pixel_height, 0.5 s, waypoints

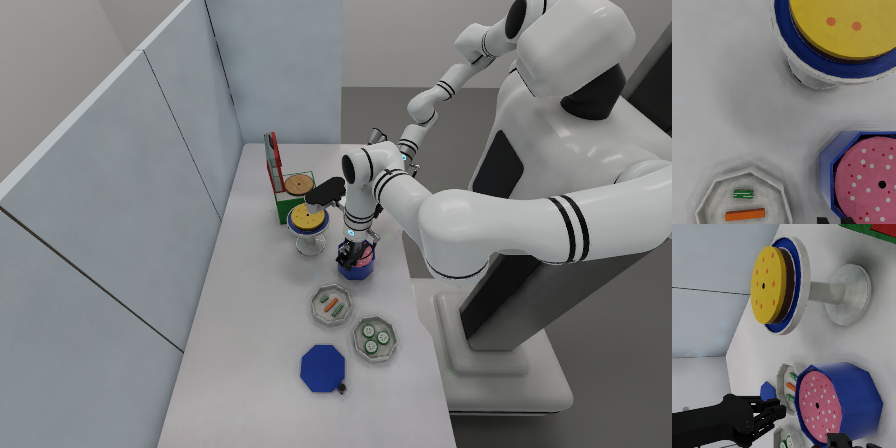R 106 614 537, -45 47 -76, 23 88 41, 0. L 38 639 396, -4 100 3, 72 0 69, 13. Camera 730, 0 77 64, 100 0 0

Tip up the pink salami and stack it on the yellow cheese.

R374215115 L351259086501478501499
